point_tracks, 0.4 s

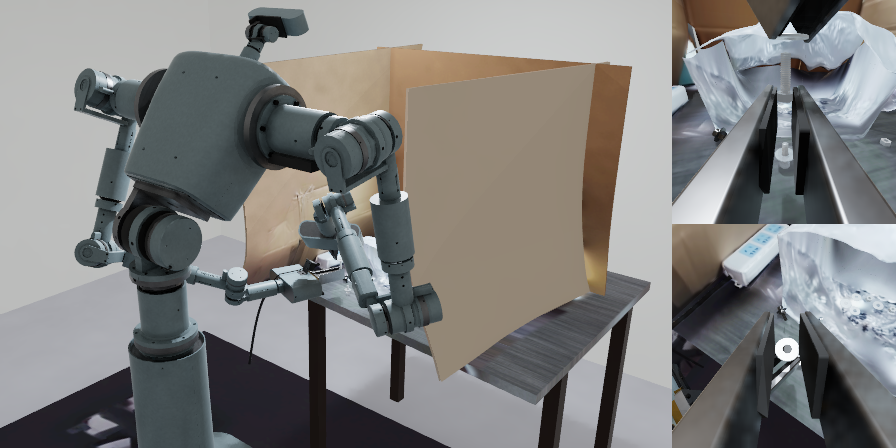R 11 83 1957, 16 38 91, 97 8 -21, 16. L 7 137 1978, 88 -16 45, 48 30 -83, 9. Camera 878, 0 -94 -34
0: (332.7, 238.3, 1.848)
1: (333.7, 253.5, 1.961)
2: (346.4, 254.7, 1.954)
10: (299.5, 282.0, 1.924)
11: (341.1, 275.2, 1.966)
12: (336.1, 271.5, 1.990)

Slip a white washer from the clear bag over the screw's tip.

0: (332.9, 239.5, 1.850)
1: (334.3, 254.8, 1.963)
2: (346.3, 255.9, 1.956)
10: (299.5, 281.9, 1.924)
11: (340.6, 274.8, 1.968)
12: (336.6, 271.8, 1.987)
